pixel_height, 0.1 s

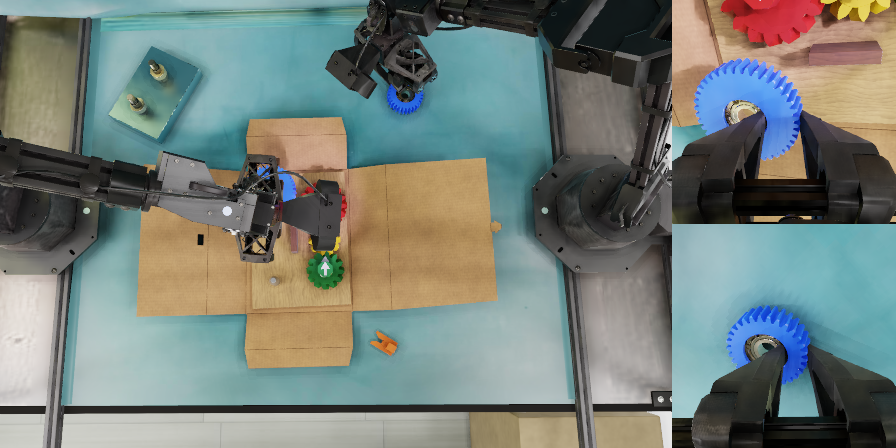R 112 798 401, 16 97 -16, -66 23 71, 14. L -105 746 161, 3 97 22, -7 22 -97, 24. Camera 823, 0 98 18, 100 0 0

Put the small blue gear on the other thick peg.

R397083025500500500486 L268208075500500501476
